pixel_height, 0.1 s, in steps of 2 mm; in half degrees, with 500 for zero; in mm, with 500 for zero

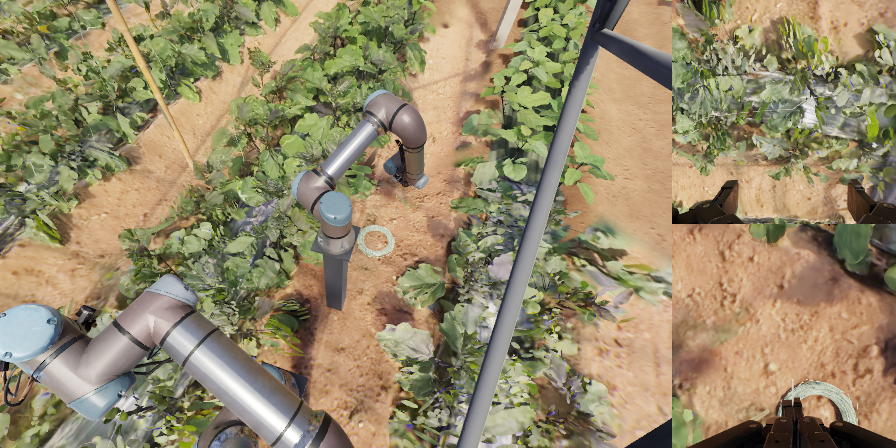R 393 1419 1205, 11 99 3, 15 1 -99, 2. L -556 727 170, -43 89 15, -30 1 -95, 88. Camera 1941, 0 83 55, 100 0 0

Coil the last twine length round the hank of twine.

R403185253501502498498
